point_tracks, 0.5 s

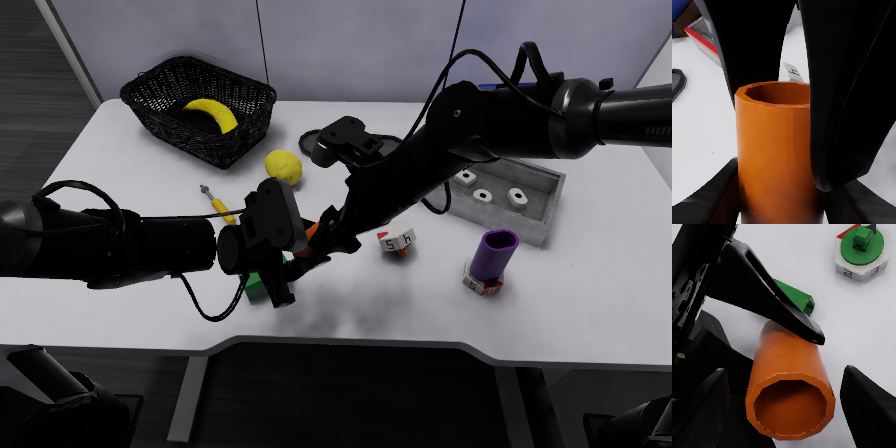R -6 9 499, -60 45 67, 48 -47 74, 62. L -30 27 525, 73 -2 69, 31 90 -31, 42. Camera 536, -1 -63 -77
0: (397.8, 182.4, 0.419)
1: (314.3, 248.1, 0.469)
2: (345.9, 216.4, 0.530)
10: (232.0, 249.6, 0.443)
11: (320.8, 265.9, 0.516)
12: (307.1, 223.2, 0.535)

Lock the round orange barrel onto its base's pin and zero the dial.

0: (398.2, 182.0, 0.420)
1: (327.8, 234.6, 0.493)
2: (335.5, 226.9, 0.508)
10: (231.9, 249.5, 0.443)
11: (316.0, 251.0, 0.522)
12: (311.6, 237.2, 0.528)
